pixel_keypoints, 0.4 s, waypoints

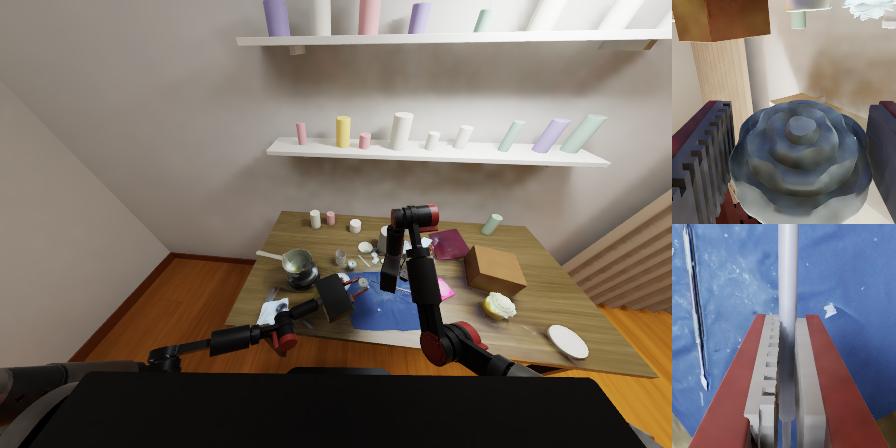R 187 208 644, 14 75 64, -38 64 -67, 4. L 94 224 695, 91 -28 31, -41 -67 62, 39. Base. Camera 739, -1 -73 -69

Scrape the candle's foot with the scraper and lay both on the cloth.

R554558508553587502553593513 L497608509524586490527593523 B500500500
